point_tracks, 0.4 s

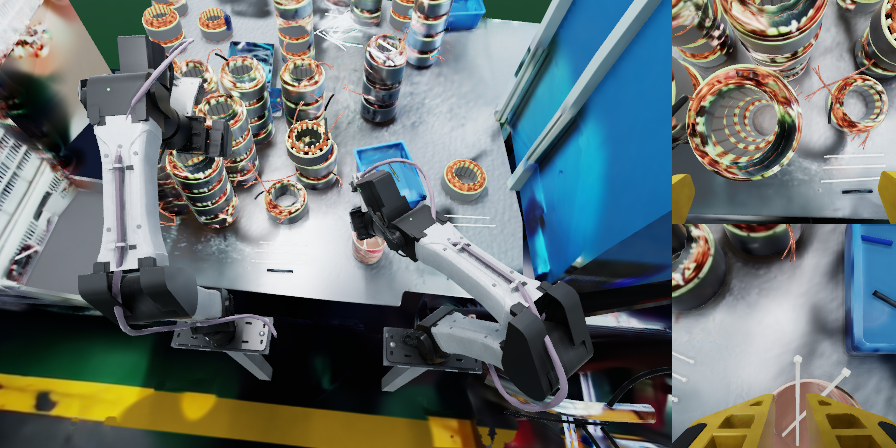R 61 -18 850, -25 -13 96, 94 -28 20, 14. L -264 -152 715, 1 1 100, 100 7 -1, 94. Camera 878, 2 -48 -88
0: (383.0, 222.5, 0.735)
1: (356.2, 217.9, 0.846)
2: (370.4, 213.6, 0.853)
10: (165.6, 125.2, 0.595)
11: (225.1, 144.6, 0.714)
12: (164.4, 140.2, 0.715)

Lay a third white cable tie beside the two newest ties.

0: (377.2, 213.8, 0.754)
1: (353.5, 214.1, 0.867)
2: (367.4, 209.9, 0.874)
10: (165.6, 125.1, 0.595)
11: (225.1, 144.6, 0.714)
12: (164.4, 140.2, 0.715)
